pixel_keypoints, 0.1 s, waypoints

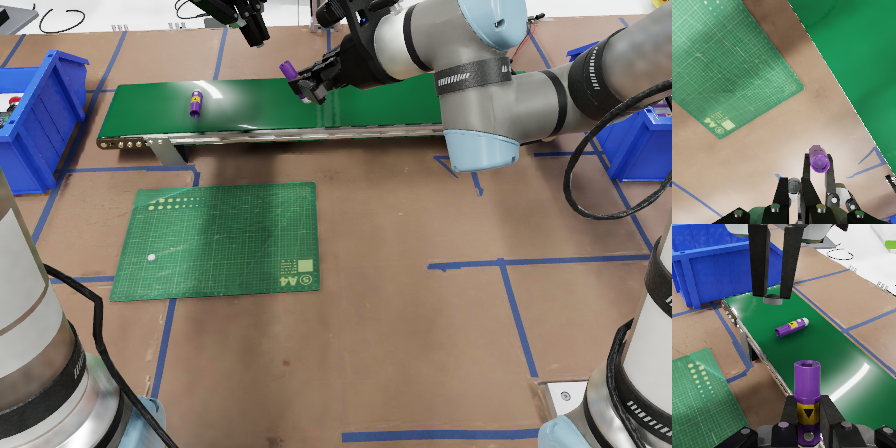R -51 -207 738, -70 3 72, 48 -72 50, 18. L -106 -253 684, 38 76 53, 53 -65 55, 10. Camera 631, -1 -65 -76

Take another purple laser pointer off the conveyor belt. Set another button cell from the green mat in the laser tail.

R532273493464300494472290483 L393109522444209508435219516
